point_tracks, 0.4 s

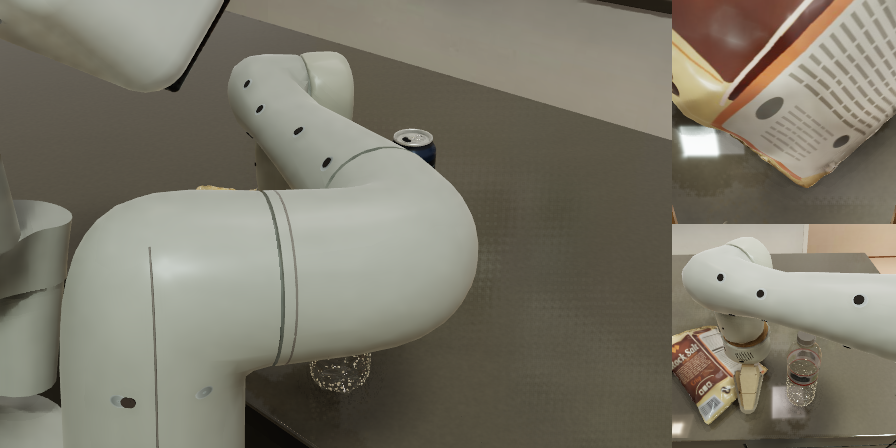R -48 101 953, -4 84 54, 67 -38 64, 164. Camera 575, 0 -87 -50
0: (296.7, 224.0, 0.888)
1: (237.0, 347.0, 0.894)
2: (346.7, 276.5, 1.012)

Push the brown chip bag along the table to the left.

0: (291.8, 229.2, 0.890)
1: (232.2, 352.1, 0.895)
2: (342.2, 281.9, 1.014)
